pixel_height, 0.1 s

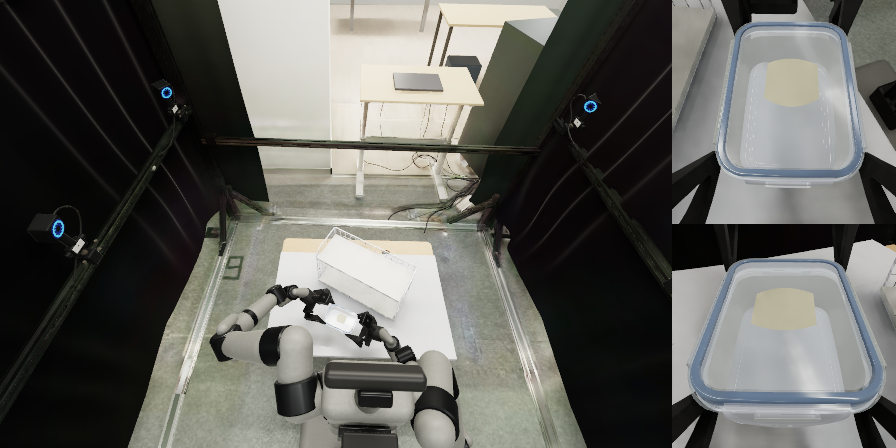R 67 1206 417, -85 36 38, 41 0 91, 81. L -29 1173 460, 69 66 -30, -39 0 -92, 88. Camera 1291, 0 79 62, 100 0 0

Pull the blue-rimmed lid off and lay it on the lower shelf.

R351326087501500500472 L329311140500501498475
